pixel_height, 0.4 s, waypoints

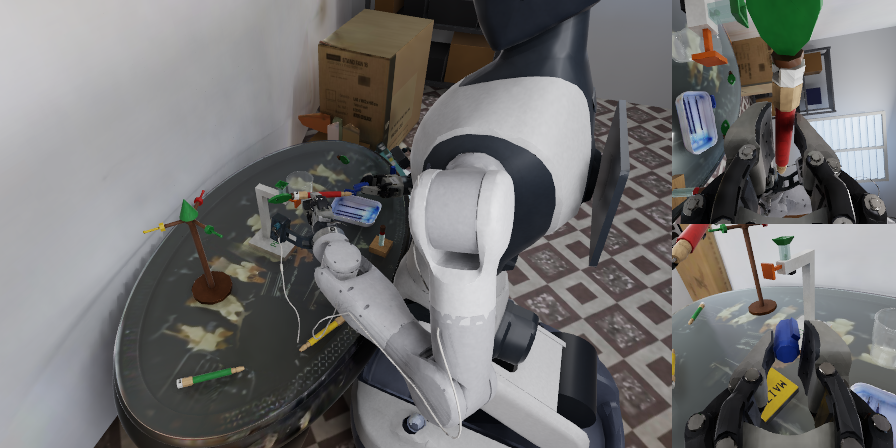R 77 754 943, -98 -10 -19, -20 10 97, 20. L -56 673 803, -26 0 97, 14 -99 4, 15. Camera 958, 0 69 72, 100 0 0

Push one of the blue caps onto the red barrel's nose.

R371197235500492539480 L313195292501501496485
